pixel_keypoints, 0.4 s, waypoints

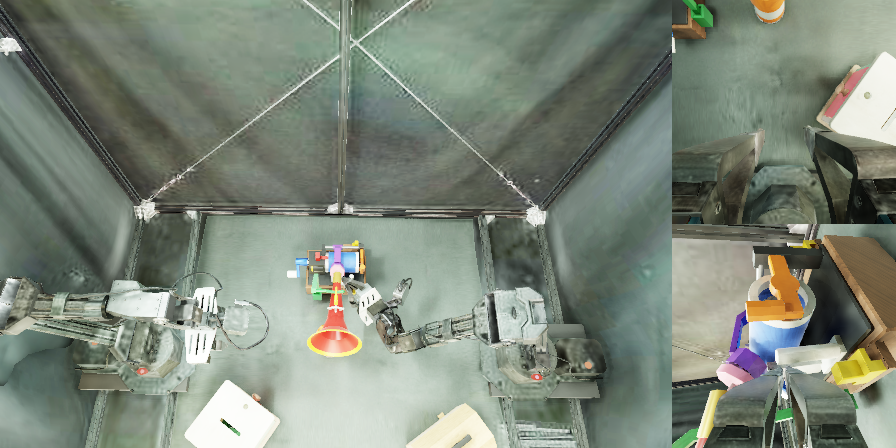R 24 149 1197, -55 -60 58, 14 62 78, 0. L -245 244 1004, 29 43 85, 0 89 -45, 32. Camera 1245, 1 -45 -89

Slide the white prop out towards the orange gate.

R543631499516580500517587500 L359645500388681502391650499
